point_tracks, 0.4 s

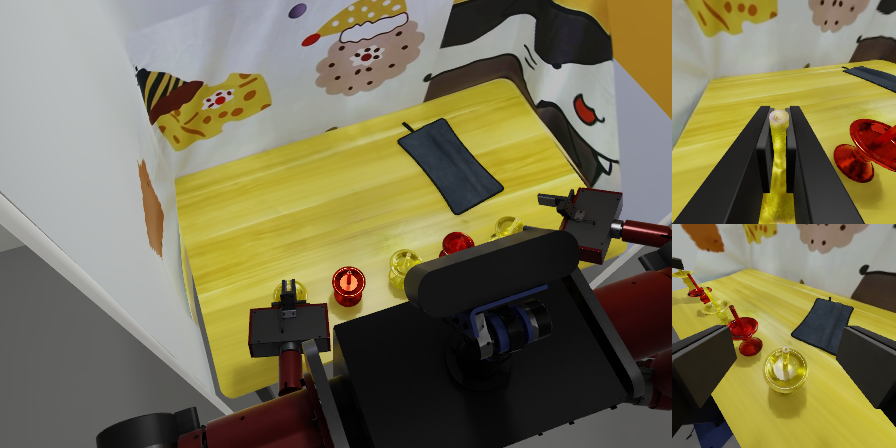R 425 -18 1137, -79 -18 59, 49 -77 41, 78. L -96 132 1101, -8 -66 74, 100 -7 4, 7. Camera 1169, 0 -47 -88
0: (598.7, 226.0, 1.067)
1: (529.8, 233.7, 1.117)
2: (545.1, 198.2, 1.157)
10: (290.0, 336.8, 1.012)
11: (295.7, 288.1, 1.102)
12: (282.4, 289.1, 1.100)

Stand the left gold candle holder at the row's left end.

10: (290.9, 340.0, 1.031)
11: (295.5, 291.9, 1.120)
12: (284.3, 292.7, 1.119)
